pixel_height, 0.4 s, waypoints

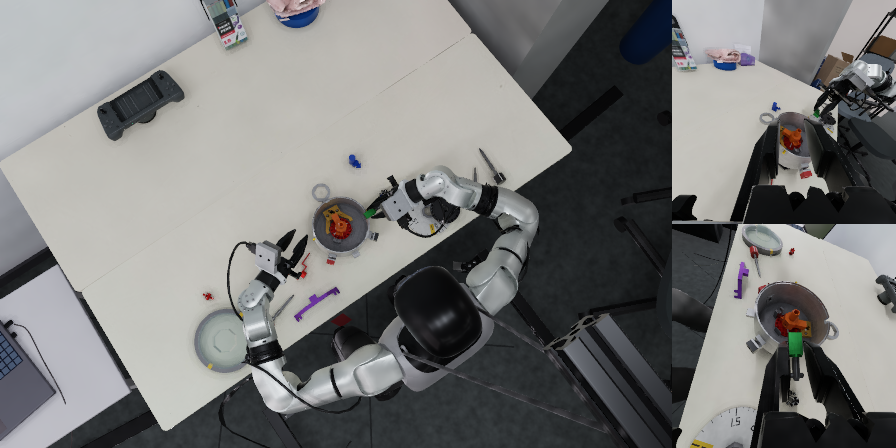R 73 1312 291, -77 58 -27, -51 -29 81, 14. L -89 1247 222, 53 19 83, 83 -30 -47, 25. Camera 1440, -1 98 20, 100 1 0

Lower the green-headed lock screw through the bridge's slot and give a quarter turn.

R355206161534492514486 L303228189479524476499
